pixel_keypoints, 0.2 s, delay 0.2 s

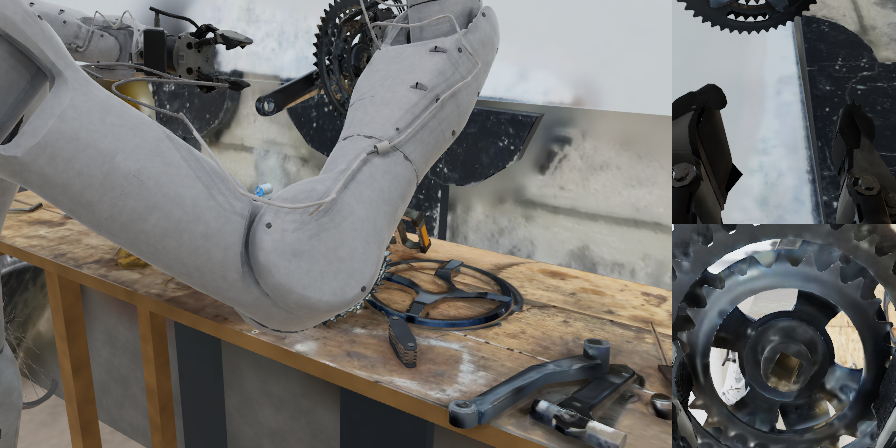R 47 -230 897, -27 -14 95, 12 98 17, 104. L -146 -251 997, 92 20 -33, -8 94 33, 53. Camera 360, 0 -95 -32

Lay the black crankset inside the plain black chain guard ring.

R539241527506199520509289519 L359247500419291489415216479
